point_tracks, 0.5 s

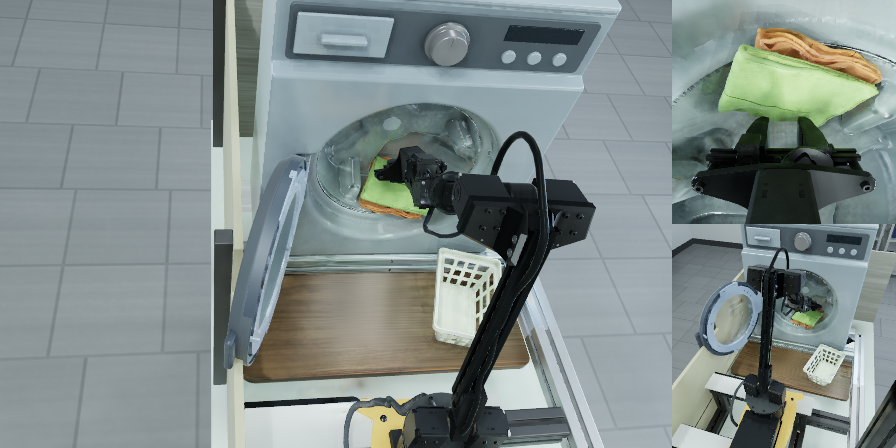R 100 -89 922, -12 -31 94, -99 15 -7, 27. Camera 813, 16 -61 -78
0: (423.8, 184.6, 0.809)
1: (419.1, 161.7, 0.924)
2: (388.0, 166.4, 0.921)

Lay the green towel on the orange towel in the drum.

0: (430.0, 187.0, 0.761)
1: (431.6, 161.4, 0.877)
2: (382.6, 166.5, 0.871)
